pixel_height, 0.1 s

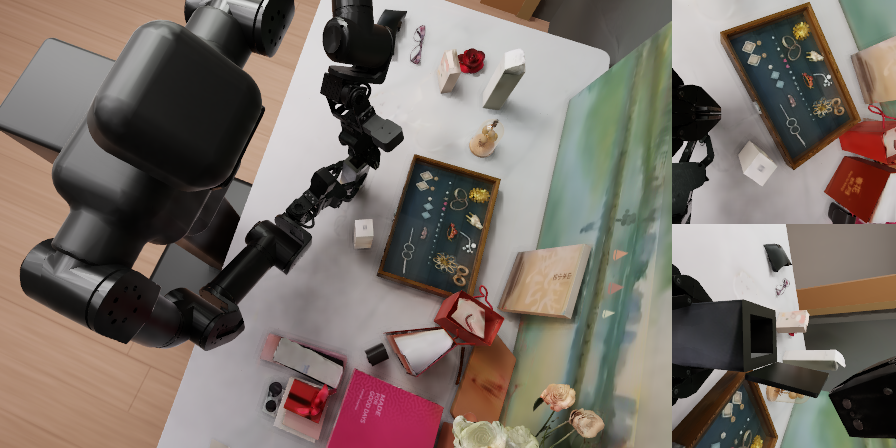R 51 1090 442, 70 28 66, 68 5 -73, 45. L 83 955 407, 32 89 -32, -73 2 -68, 0. Camera 1198, 0 96 26, 100 0 0

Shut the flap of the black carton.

R356171108500500500455 L371165228500500500500
